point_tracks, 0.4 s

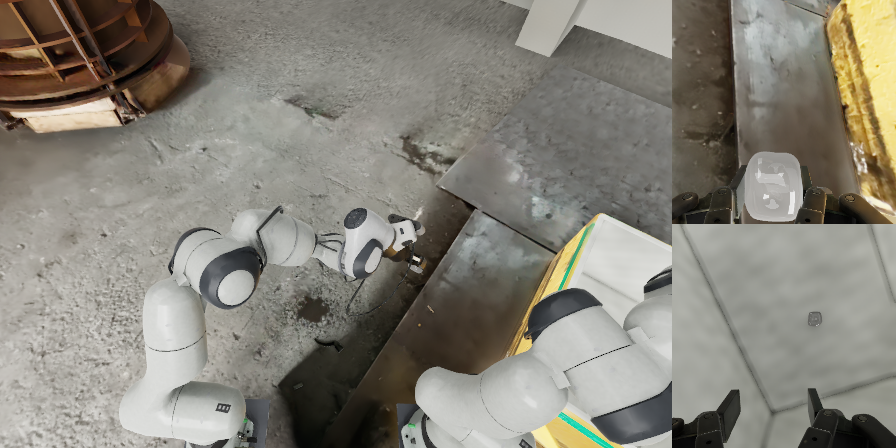R 790 325 967, -13 53 84, 52 76 -40, 60. L 261 127 1184, 61 41 68, 63 26 -73, 45. Camera 1353, 2 -57 -82
0: (677.3, 334.9, 0.866)
1: (623.3, 334.1, 0.983)
2: (648.9, 361.2, 0.951)
10: (398.4, 250.1, 1.103)
11: (425.0, 266.9, 1.160)
12: (409.2, 260.2, 1.207)

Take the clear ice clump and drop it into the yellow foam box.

0: (660.3, 315.1, 0.877)
1: (602.8, 313.8, 0.989)
2: (625.3, 343.3, 0.961)
10: (409.1, 238.2, 1.082)
11: (437.6, 248.4, 1.140)
12: (431.6, 247.0, 1.160)
